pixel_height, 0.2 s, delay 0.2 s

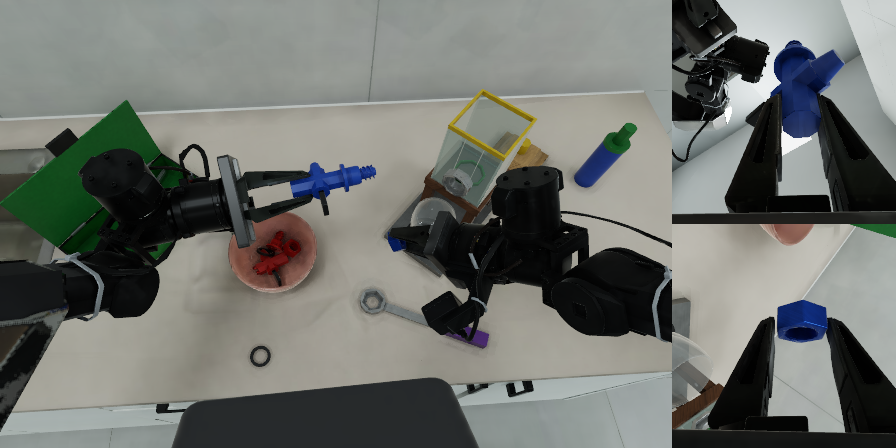R 92 520 252, -72 56 41, -57 -81 12, 28. L -43 418 270, 97 -7 21, -22 -52 83, 20. Camera 722, 0 88 47, 100 0 0

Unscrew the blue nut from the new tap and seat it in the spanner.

R386272124494517440489 L316142306553505497480
